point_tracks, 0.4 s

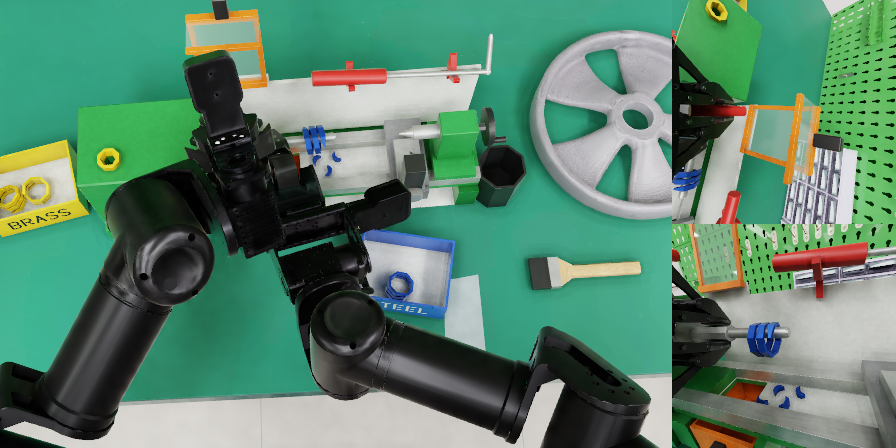R -87 -100 1049, -32 -69 65, 4 68 73, 19. L -134 -123 960, -25 -49 83, 95 -29 12, 13. Camera 1089, 0 -35 -94
0: (295.7, 209.2, 0.971)
1: (266.6, 134.2, 1.035)
2: (269.7, 157.2, 1.064)
10: (236.8, 162.8, 0.860)
11: (234.8, 115.0, 0.962)
12: (207.7, 122.7, 0.959)

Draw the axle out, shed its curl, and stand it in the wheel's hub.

0: (328.9, 206.5, 0.972)
1: (298.3, 137.6, 1.043)
2: (299.5, 149.3, 1.057)
10: (236.9, 162.8, 0.860)
11: (229.6, 116.5, 0.962)
12: (213.1, 121.2, 0.959)
